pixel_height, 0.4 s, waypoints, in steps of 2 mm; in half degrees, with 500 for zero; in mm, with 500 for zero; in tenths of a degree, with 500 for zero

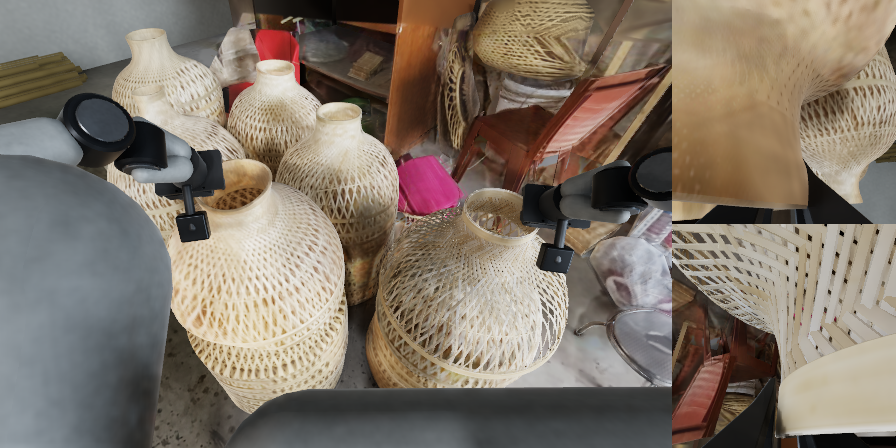R 374 442 453, 12 82 56, -98 1 19, 12. L -242 386 470, -13 82 56, -98 -1 -21, 11. Base. Camera 1127, 0 71 70, 100 0 0

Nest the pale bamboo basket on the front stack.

R525227328502499501489 L213215338501497500490 B500500500
